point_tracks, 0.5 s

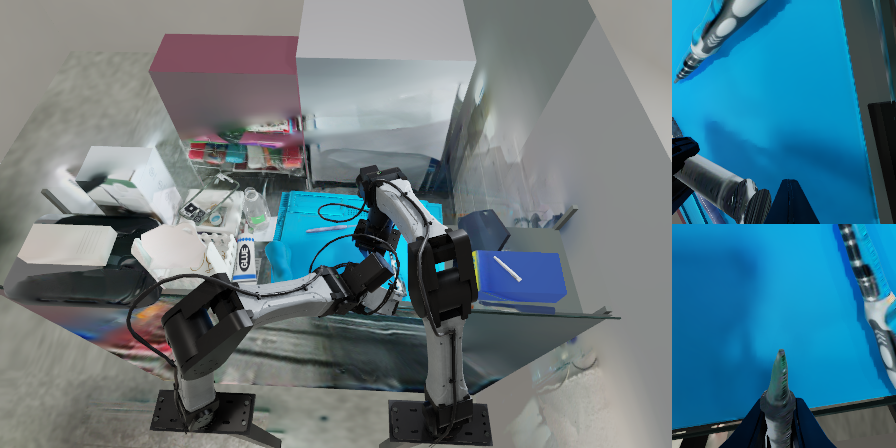R 86 82 976, -8 67 74, 94 30 -17, 14. L 59 138 956, 22 -1 98, -31 95 7, 0. Camera 938, -1 -53 -85
0: (379.2, 224.7, 0.887)
1: (364.9, 255.5, 0.979)
2: (378.2, 259.8, 0.973)
10: (351.9, 290.3, 0.839)
11: (359.6, 285.8, 0.957)
12: (362.2, 277.9, 0.955)

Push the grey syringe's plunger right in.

0: (377.0, 227.3, 0.904)
1: (368.7, 259.1, 0.994)
2: (376.7, 259.9, 0.993)
10: (342.4, 293.4, 0.828)
11: (350.7, 287.9, 0.947)
12: (353.3, 280.0, 0.945)
